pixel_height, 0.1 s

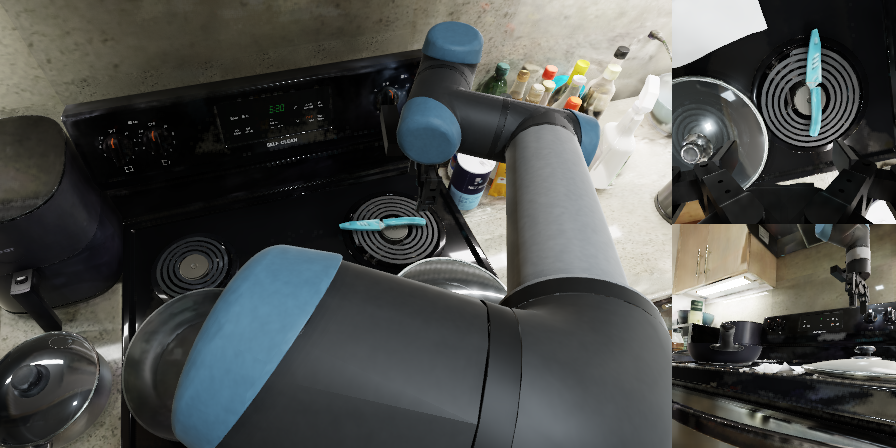R 155 598 521, 0 100 0, -4 0 100, 85. Camera 847, 1 80 59, 100 -1 0

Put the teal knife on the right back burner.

R419189252500500500499
